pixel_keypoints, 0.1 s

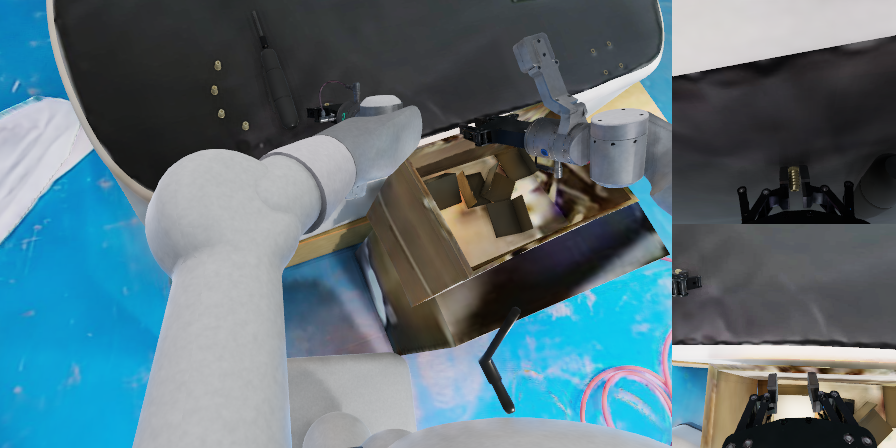R 246 -174 738, -42 -32 85, 87 -40 28, 28. L -17 -230 832, -32 -35 88, -94 21 -26, 10. Camera 1486, 17 -34 -92

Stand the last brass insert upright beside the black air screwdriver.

R692368500626361499649346501 L512339503480331500503326505
